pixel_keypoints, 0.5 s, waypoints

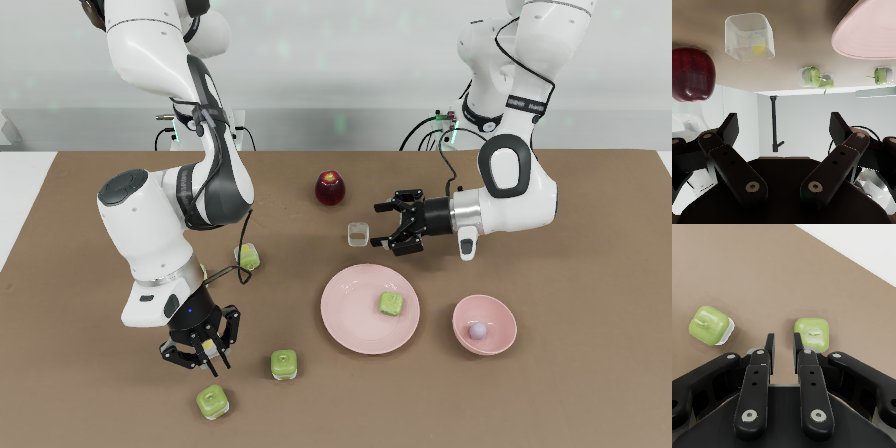R -196 235 776, 25 83 50, -82 45 -36, 20. L 75 2 959, -92 12 36, -14 77 -62, 88. Camera 880, 2 -59 -81

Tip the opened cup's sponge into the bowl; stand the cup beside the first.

R352648500404706508356749488 L598502481536536493545478486
